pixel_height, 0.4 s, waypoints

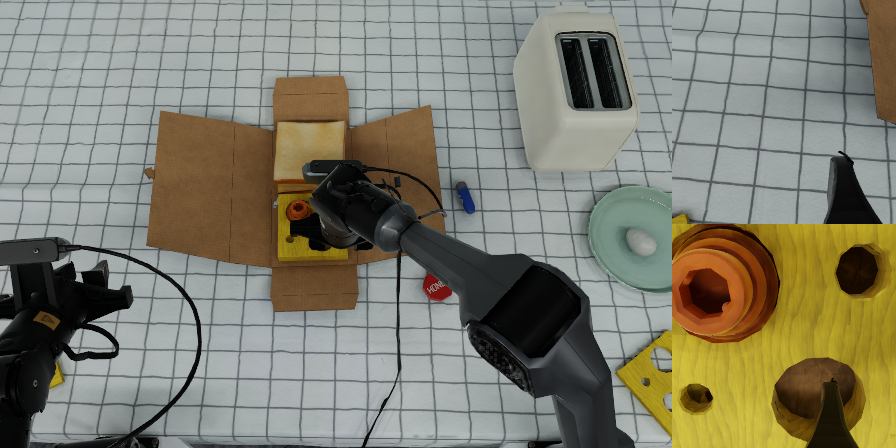R 5 828 328, 0 99 13, 100 0 0, 41. L -306 665 222, -5 70 71, 100 0 8, 33. Camera 857, 0 92 39, 100 0 0

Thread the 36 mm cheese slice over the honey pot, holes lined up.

R343236053500500500501 L077282174492493501499
